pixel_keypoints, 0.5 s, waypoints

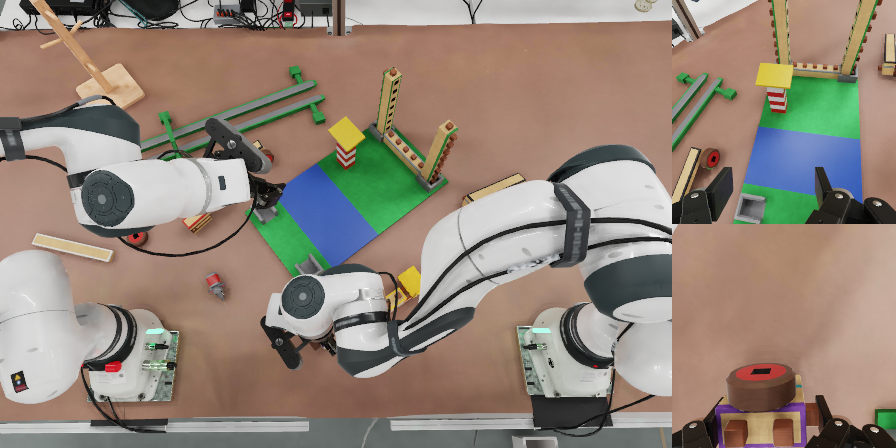R -39 254 952, 1 37 93, -62 -73 30, 75. L -135 -94 798, 41 -16 90, 73 64 -22, 70. Camera 1036, -1 -35 -94

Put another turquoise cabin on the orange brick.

R483646490493670499479642486 L394436500450452499416408501
